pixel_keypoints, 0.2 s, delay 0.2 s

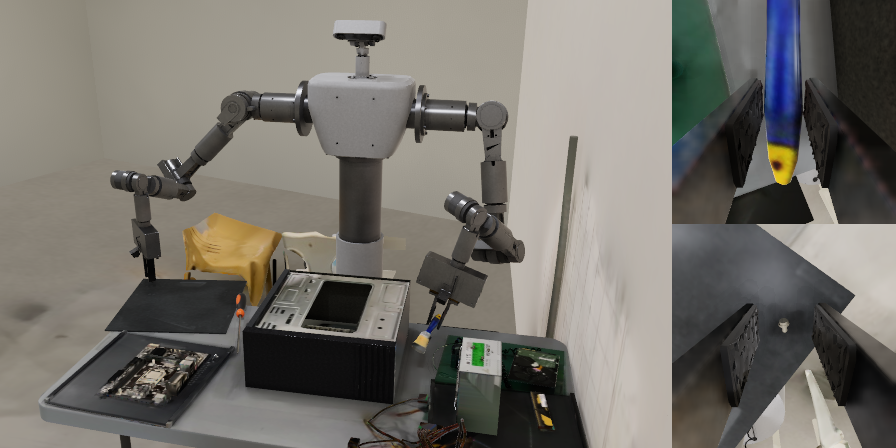R -604 166 2204, 1 94 35, -50 -30 82, 30. L 265 261 1818, -28 89 35, -88 -38 27, 22. Camera 943, 0 -94 -34

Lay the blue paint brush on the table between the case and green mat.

R312525499317579501314573497 L612610520594663518601667521
